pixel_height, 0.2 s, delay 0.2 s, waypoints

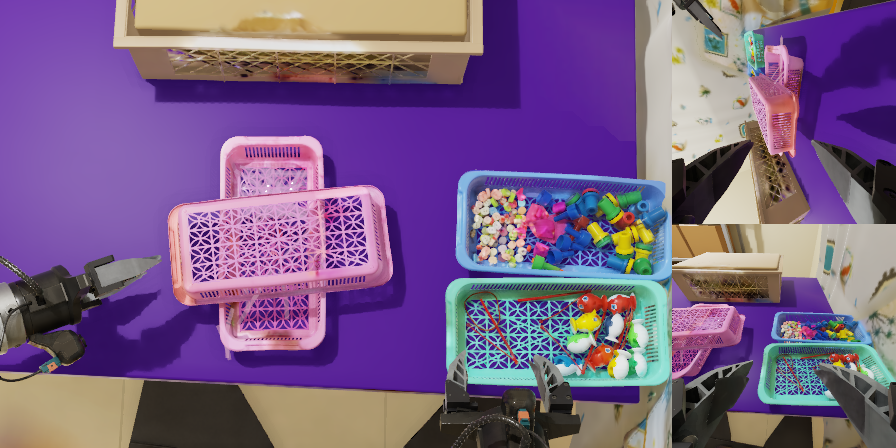R 188 1201 95, 1 59 80, 100 1 -2, 79. L -238 1260 220, 84 39 38, -40 91 -4, 73. Camera 1343, 0 98 21, 100 0 0

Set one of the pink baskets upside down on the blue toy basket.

L163258076500500500496
